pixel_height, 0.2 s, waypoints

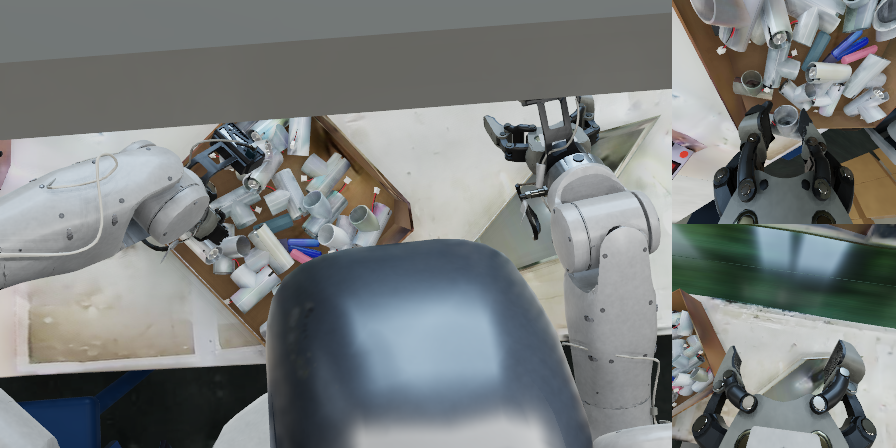R 257 1052 348, -16 60 78, 97 -3 22, 121. L -176 1148 215, 10 99 6, 72 -3 -69, 33. Camera 1257, 0 98 18, 100 0 0

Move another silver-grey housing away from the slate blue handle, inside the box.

L205228092500499498486
